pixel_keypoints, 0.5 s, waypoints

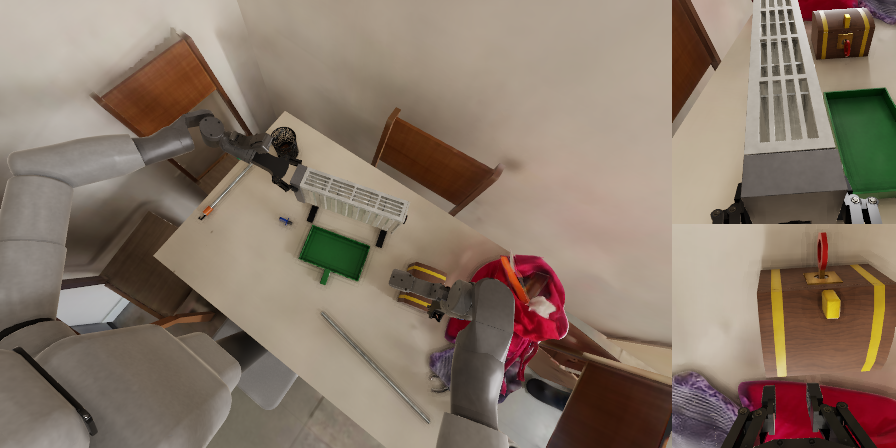R 257 208 678, 7 28 96, 37 -90 24, 24. L -109 -134 754, 86 42 30, -36 90 -25, 63. Camera 871, 0 -27 -96

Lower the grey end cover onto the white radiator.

R612617500593626501598606499 L426403501457453499470413502
